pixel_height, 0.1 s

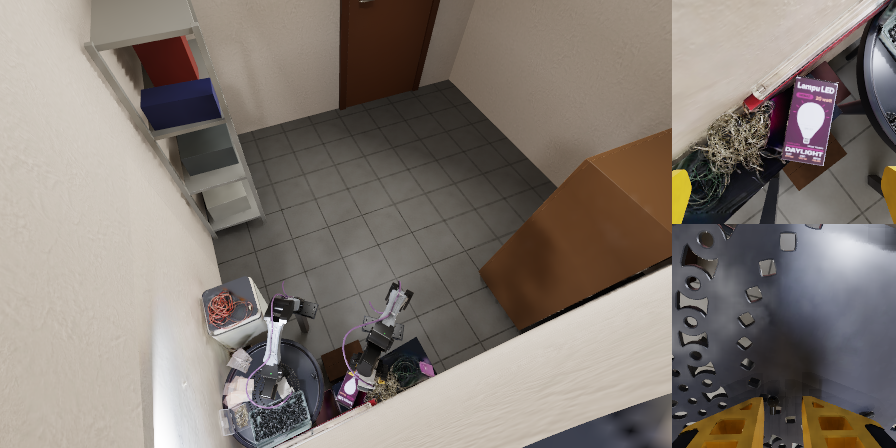R -266 1615 167, -2 100 -2, -79 -3 -61, 15. L 118 1337 144, -11 89 -45, -97 0 25, 93. Camera 1635, 0 85 53, 100 0 0

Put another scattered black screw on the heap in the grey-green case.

R280377011502500498499 L366377297
